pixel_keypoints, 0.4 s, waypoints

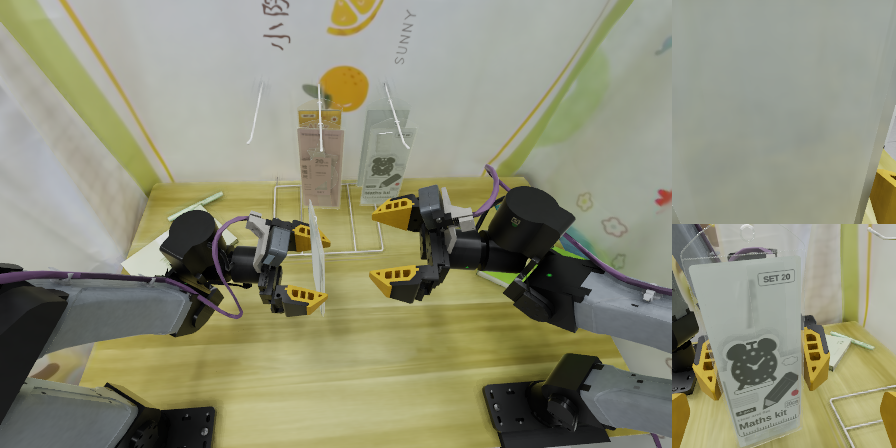R 62 28 441, -99 -7 10, 11 -79 60, 93. L -22 69 476, 100 5 1, -4 82 -57, 82. Camera 620, 3 -56 -83

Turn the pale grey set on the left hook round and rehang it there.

R611531490526583460524478455 L412558509486605517490530496
